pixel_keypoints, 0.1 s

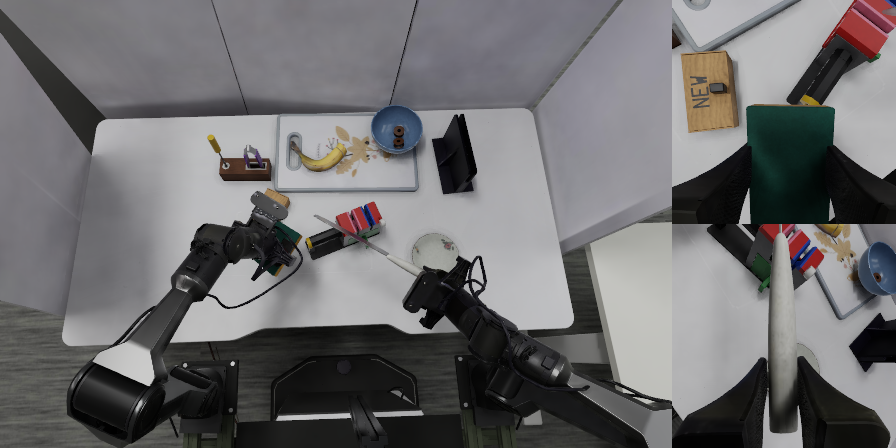R 179 103 821, -27 -32 91, 46 -87 -17, 19. L -121 39 871, 29 4 96, 83 49 -27, 50. Camera 998, 0 -30 -95

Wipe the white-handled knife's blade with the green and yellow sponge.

R622625500587585497591572501 L428541570456554570433531560
